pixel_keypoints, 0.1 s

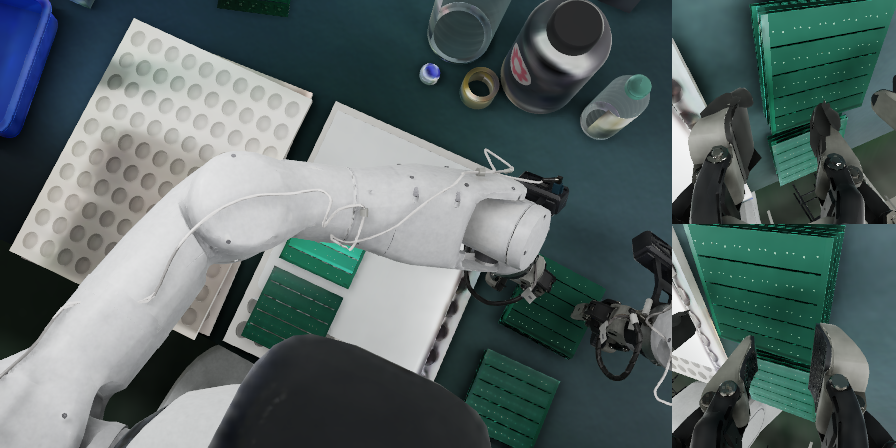R 353 133 1169, -33 -3 94, 81 50 30, 37. L 265 80 1176, 33 32 89, 81 38 -44, 38. Camera 1255, 0 -15 -99

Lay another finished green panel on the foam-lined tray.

R814665499742631500770658499 L680554501709602502674578500
